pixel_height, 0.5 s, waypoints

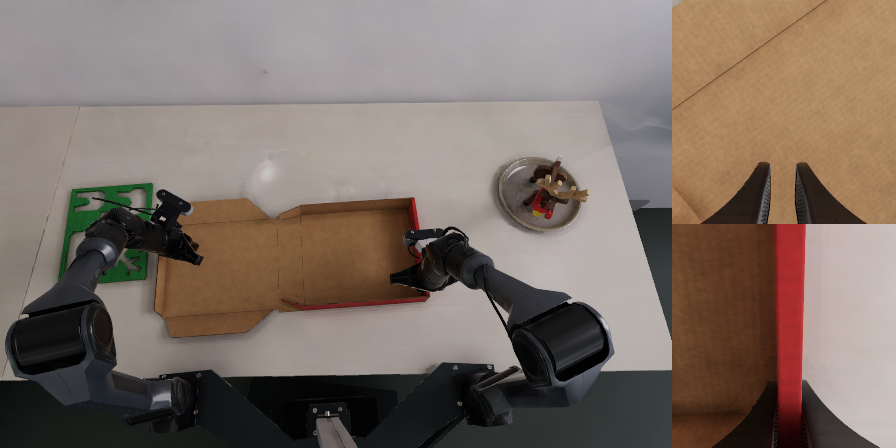R 197 923 223, 1 100 -2, 100 -1 7, 8. L -321 885 302, 26 95 19, 83 -12 -54, 13. Camera 956, 0 93 37, 100 0 0

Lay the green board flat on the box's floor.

R424285031499501501492 L150242091497478507501
